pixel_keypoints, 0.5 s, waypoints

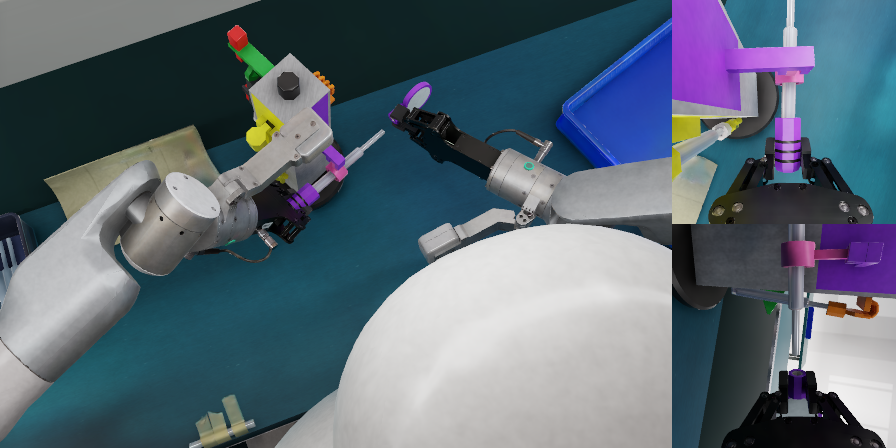R 85 -131 958, -80 -49 34, -18 -35 -92, 15. L -52 -23 935, 40 -10 91, 67 71 -22, 22. Camera 1034, 0 -27 -96

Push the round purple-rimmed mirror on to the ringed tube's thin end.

R644428491563365486561354500 L408484500463480503453463497
